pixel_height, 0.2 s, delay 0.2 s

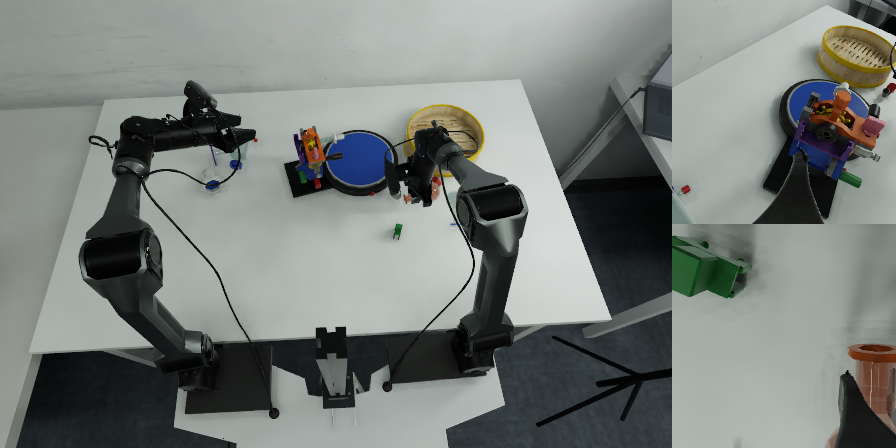R 195 886 544, 0 100 -2, -20 2 98, 20. L -215 658 585, 72 46 51, 63 -13 -77, 55. Camera 924, -1 89 46, 100 1 0

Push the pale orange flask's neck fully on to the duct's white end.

R415193048501500500485 L243127266500500500501
